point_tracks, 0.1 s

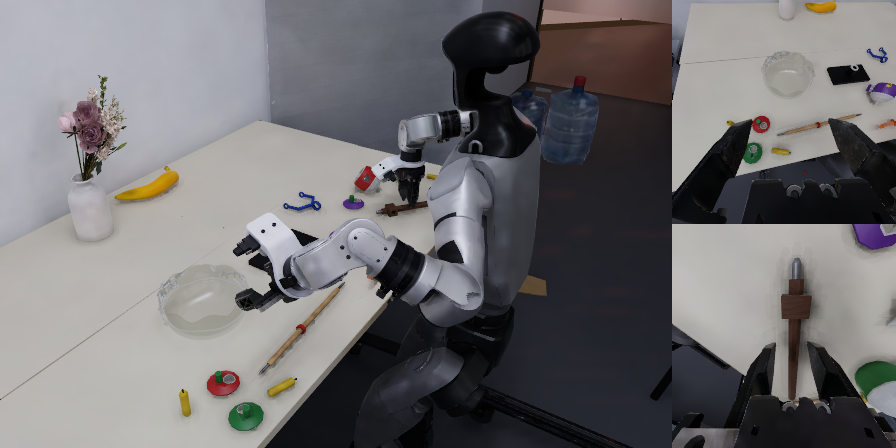R 172 -57 1400, 0 87 50, -34 -47 82, 35. L -106 87 861, -54 26 80, 68 -44 59, 86. Camera 718, 0 -85 -52
0: (411.4, 153.3, 1.340)
1: (413.1, 205.0, 1.378)
2: (403.1, 195.0, 1.423)
10: (303.7, 267.3, 0.765)
11: (289.6, 266.1, 0.892)
12: (235.5, 301.9, 0.830)

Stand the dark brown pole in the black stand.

0: (409.4, 155.5, 1.344)
1: (410.3, 206.8, 1.384)
2: (400.4, 196.4, 1.428)
10: (303.7, 267.1, 0.765)
11: (289.6, 266.1, 0.893)
12: (235.5, 301.8, 0.830)
